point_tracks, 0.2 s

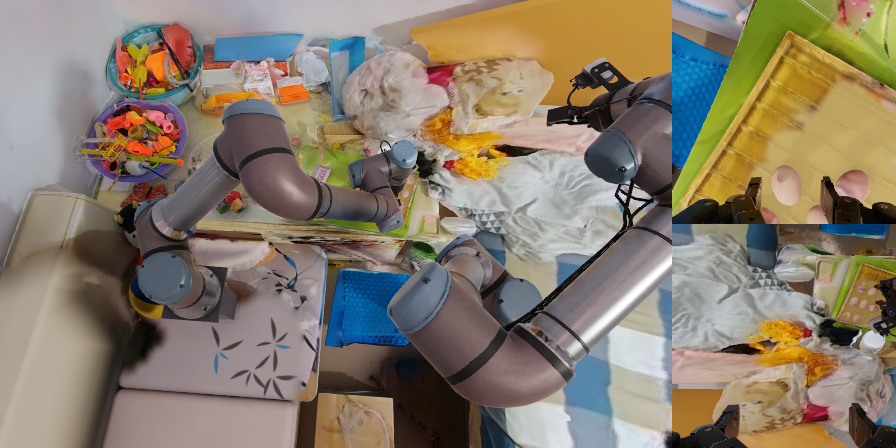R 513 -226 828, -2 -13 99, -100 -5 -2, 88. L 181 -92 1319, -1 34 94, -23 -92 32, 51. Camera 1295, 1 -34 -94
0: (608.3, 112.6, 0.709)
1: (592.3, 122.9, 0.829)
2: (544.3, 120.3, 0.827)
10: (392.9, 183.0, 1.206)
11: (384.8, 189.0, 1.330)
12: (390.4, 207.1, 1.307)

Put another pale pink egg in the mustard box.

10: (387.5, 175.6, 1.173)
11: (379.7, 182.4, 1.297)
12: (385.5, 201.1, 1.274)
